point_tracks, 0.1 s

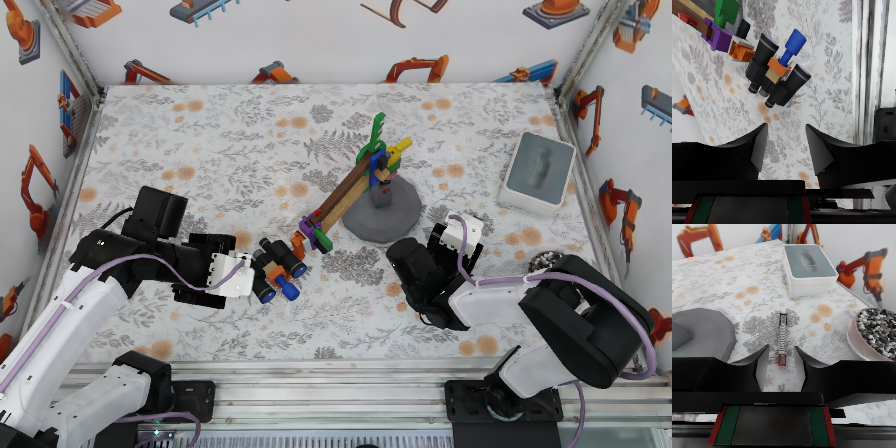R 240 42 998, 53 -59 61, 84 45 -30, 40. L -200 82 874, 55 20 81, -14 98 -15, 60. Camera 948, 1 -50 -87
0: (433.3, 285.9, 0.925)
1: (444.9, 238.3, 1.007)
2: (472.7, 252.4, 0.989)
10: (161.1, 262.1, 0.777)
11: (215.3, 295.3, 0.868)
12: (223.4, 249.2, 0.880)

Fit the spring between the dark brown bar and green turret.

0: (433.3, 285.9, 0.925)
1: (444.8, 238.3, 1.007)
2: (472.8, 252.5, 0.989)
10: (165.0, 264.0, 0.788)
11: (220.5, 289.0, 0.884)
12: (233.4, 245.8, 0.875)
